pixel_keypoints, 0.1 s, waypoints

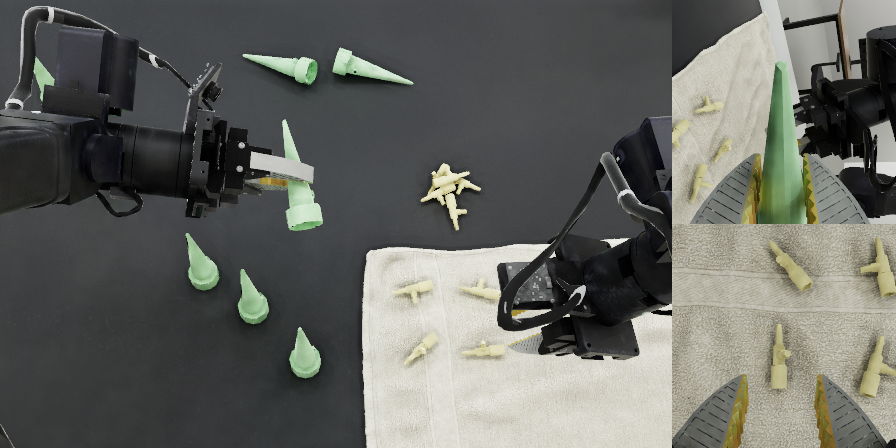R 168 94 667, -50 41 76, -9 -90 43, 27. L -36 -42 648, 97 11 21, 23 -27 -94, 17. Camera 716, -2 -48 -88

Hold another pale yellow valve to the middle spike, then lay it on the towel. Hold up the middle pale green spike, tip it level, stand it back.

R787586501687696499677616502 L322409502460436514458431490
